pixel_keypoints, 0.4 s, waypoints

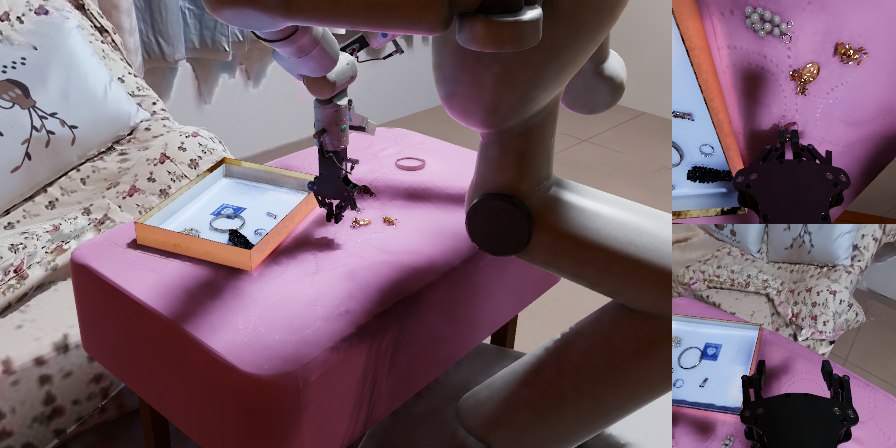R -41 -303 1582, -78 39 49, 29 -47 83, 69. L -3 -16 1421, 2 88 47, 89 20 -41, 8. Camera 704, 0 -88 -47

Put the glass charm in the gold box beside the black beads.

L431381471439479474430476472
